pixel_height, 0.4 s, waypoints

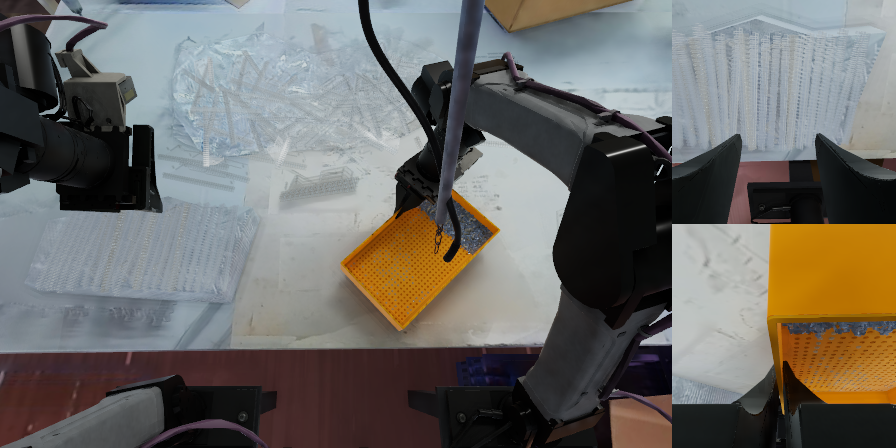R 114 564 275, -17 98 -12, 68 2 -74, 2. L -272 428 221, 1 93 38, 100 0 -1, 55. Camera 622, 0 92 40, 100 0 0

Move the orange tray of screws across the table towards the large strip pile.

R355222058495553501498 L135202194500500500501
